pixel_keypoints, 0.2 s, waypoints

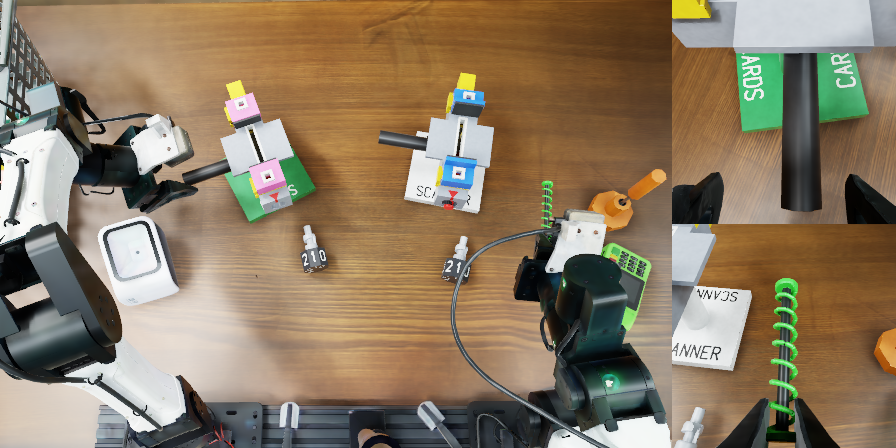R 291 24 786, 9 -61 79, 100 9 -5, 14. L -234 -80 864, 61 -2 79, 36 90 -25, 61. Camera 906, -1 -30 -95

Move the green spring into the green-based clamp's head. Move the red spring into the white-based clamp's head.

R729618500701524500716526501 L289421516367467511351395515
